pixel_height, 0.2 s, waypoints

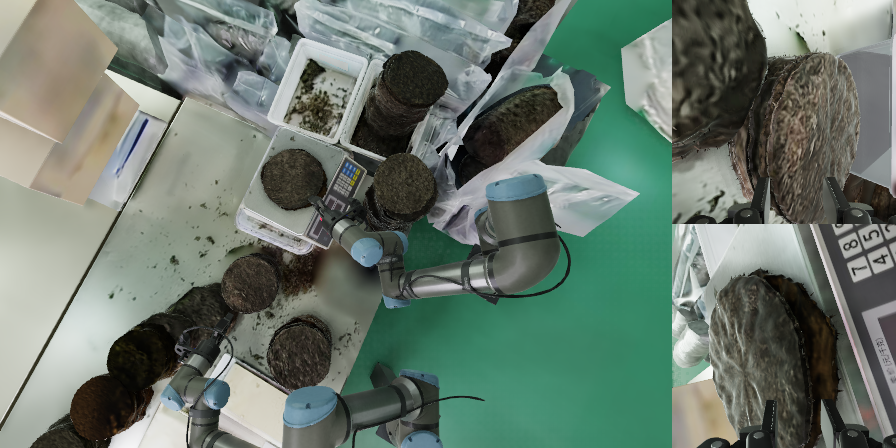R -69 1203 276, -50 62 60, 40 78 -48, 32. L -377 1366 -108, 29 66 69, 31 -75 59, 38. Camera 1415, 0 99 17, 100 0 0

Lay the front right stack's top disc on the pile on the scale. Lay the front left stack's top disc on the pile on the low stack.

R318205252500500500511 L224323086500500501532
